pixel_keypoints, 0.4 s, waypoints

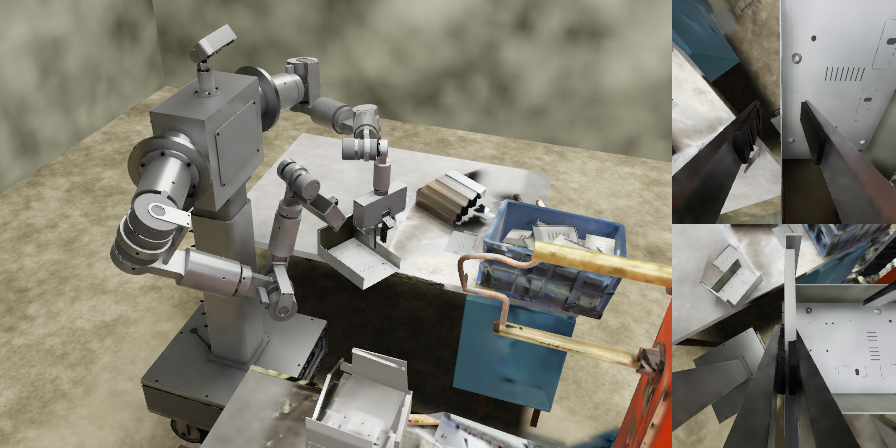R -2 7 1854, 41 49 77, 64 44 -63, 2. L 123 49 1839, -1 82 57, -76 36 -53, 34. Camera 1404, 0 -83 -56

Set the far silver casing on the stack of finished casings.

R482472500498502498501505501 L545463492537519494548511490
